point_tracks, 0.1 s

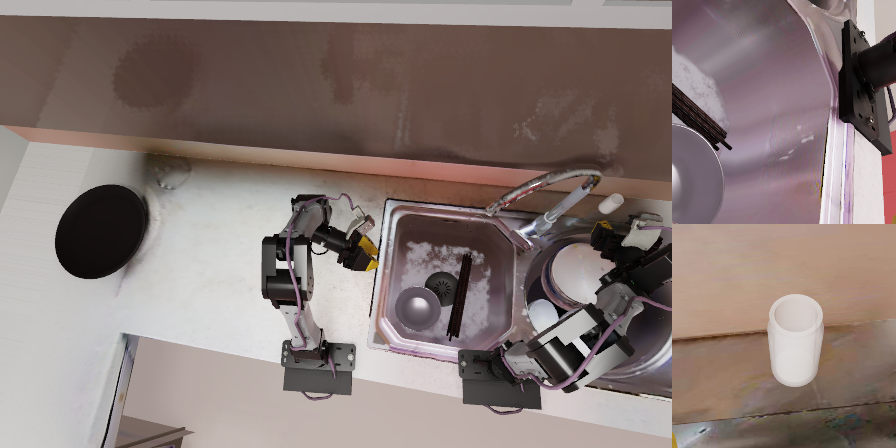R 674 11 996, 31 -65 70, 95 20 -23, 70. L 97 86 1086, 91 41 11, -6 38 -92, 65. Camera 1373, -16 -30 -94
0: (631.4, 265.4, 0.912)
1: (601.3, 225.0, 1.006)
2: (643.5, 232.8, 0.986)
10: (331.4, 238.6, 1.073)
11: (374.3, 265.2, 1.046)
12: (373.6, 250.2, 1.125)

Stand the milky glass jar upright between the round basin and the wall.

done
